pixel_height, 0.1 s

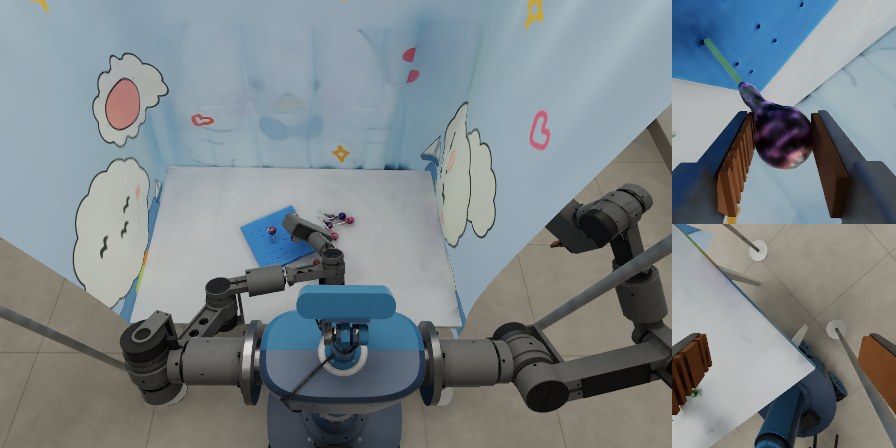R 520 847 475, -1 95 30, 71 22 -67, 68. L -114 1137 681, -42 54 72, -77 -64 3, 25. Camera 1229, 2 86 50, 100 -2 0

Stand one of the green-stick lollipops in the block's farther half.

R543233382 L295219090500500500485
